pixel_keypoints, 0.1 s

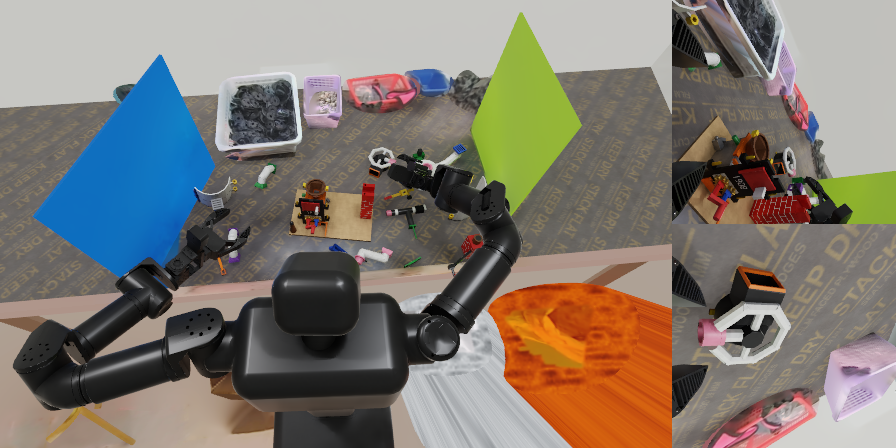R 228 -214 1376, -33 -39 86, 33 -90 -28, 48. L -290 -14 1130, 56 -59 59, 77 64 -9, 77. Camera 1178, -1 -49 -87

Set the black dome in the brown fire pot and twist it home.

R579430503560426502566404503 L375529500417508500393478500
